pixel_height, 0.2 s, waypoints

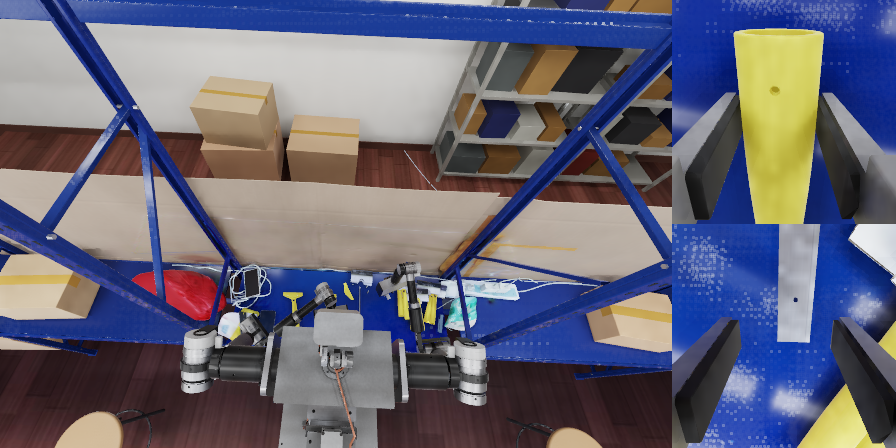R 302 1417 475, 0 100 -1, 92 1 38, 36. L 11 1427 329, 2 100 -4, -99 1 -17, 27. Camera 1464, 2 85 53, 100 -2 0

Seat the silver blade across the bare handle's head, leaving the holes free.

R388293048500500500499 L331323034499501500493
